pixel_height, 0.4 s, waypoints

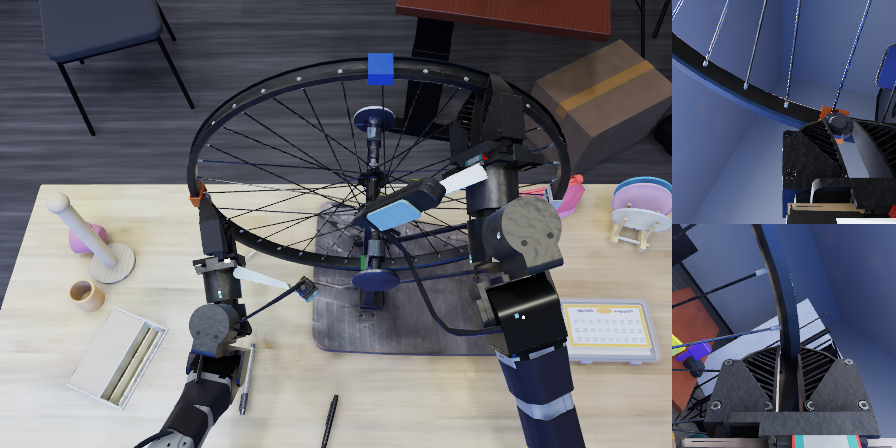R 160 486 448, 0 -30 95, 41 -87 -27, 17. L -218 751 446, -16 -34 93, 1 94 34, 28. Camera 1117, -2 88 48, 100 3 0

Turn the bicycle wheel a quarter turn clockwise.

R488084630500501502496 L210207372480499501494
